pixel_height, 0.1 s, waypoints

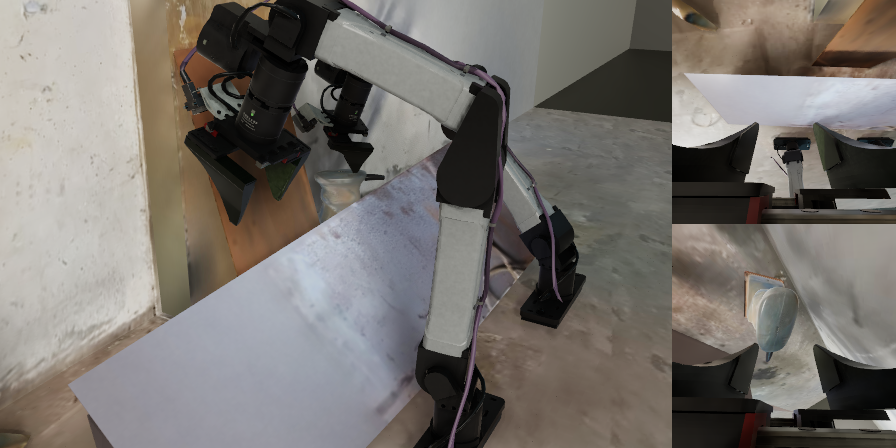R 17 448 1458, -32 92 21, -35 -33 88, 87. L -111 316 834, -40 88 26, 52 -1 86, 87. Camera 631, -1 39 92, 100 1 0

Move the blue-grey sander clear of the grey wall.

R346159177499498496500
